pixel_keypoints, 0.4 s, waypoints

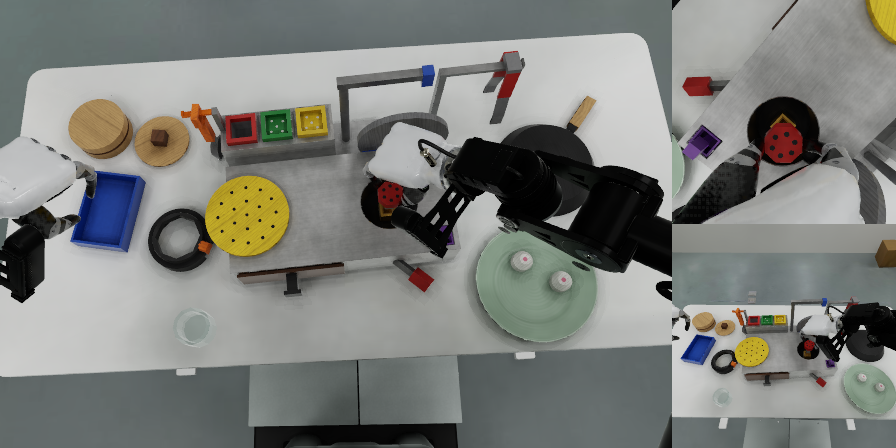R 79 -44 811, -7 39 92, -75 -63 21, 35, tips 0 121 194, 1 175 211, -15 120 159, -37 126 155, -58 132 150. L -319 -22 703, 20 28 94, 43 -88 17, 26, tips 6 105 200, 7 166 213, 18 115 159, 40 119 155, 62 123 151. Camera 861, -4 -30 -95

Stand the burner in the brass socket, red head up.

R566401521557468523547456514t500500500i500500500 L177421497259446499237500498i500500500
